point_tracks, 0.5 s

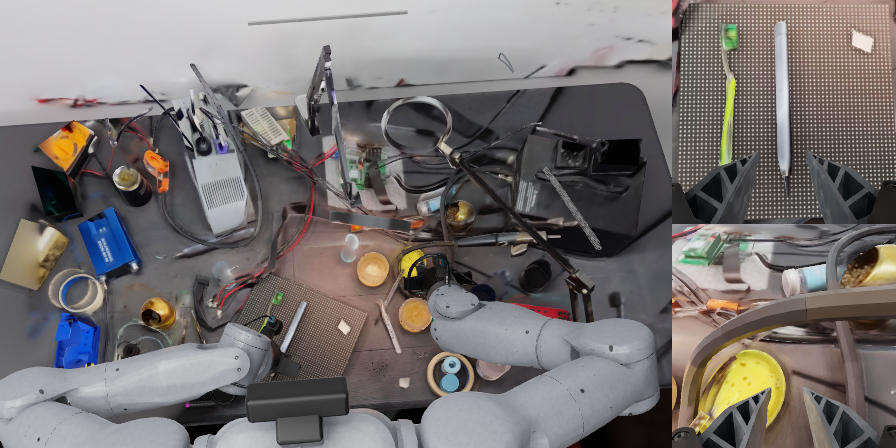R 203 85 1380, -6 -38 92, 100 -8 3, 22. L -124 264 1243, 11 18 98, 92 36 -17, 36. Camera 1335, 0 -39 -92
0: (440.4, 288.7, 1.269)
1: (419.4, 263.6, 1.380)
2: (438.6, 261.9, 1.381)
10: (258.7, 359.8, 1.126)
11: (285.7, 363.7, 1.239)
12: (260.2, 352.6, 1.248)

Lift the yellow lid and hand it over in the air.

0: (438.4, 286.1, 1.281)
1: (417.4, 261.4, 1.392)
2: (436.5, 259.8, 1.393)
10: (256.8, 353.0, 1.112)
11: (284.3, 357.4, 1.225)
12: (258.6, 346.1, 1.235)
